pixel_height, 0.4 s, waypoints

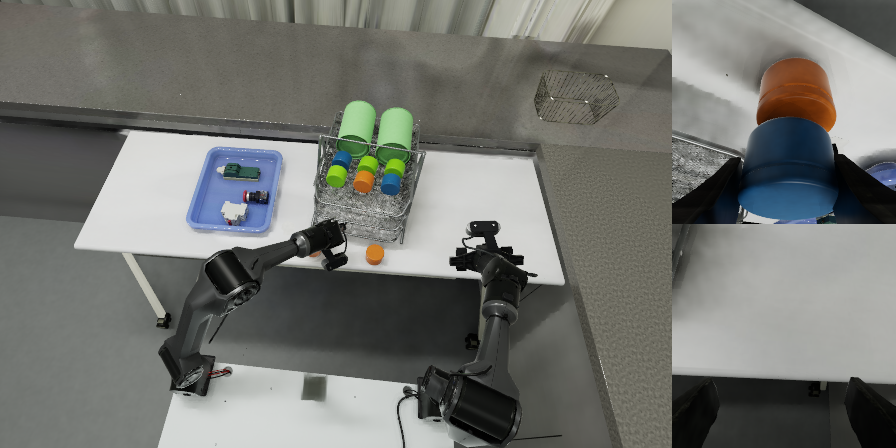R 367 808 414, 16 77 62, 98 -17 -5, 73. L -41 930 522, -20 87 45, -90 1 -43, 51. Camera 1011, 2 85 52, 100 -2 0

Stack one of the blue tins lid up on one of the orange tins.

R478254202500500500501 L313241070496497501489
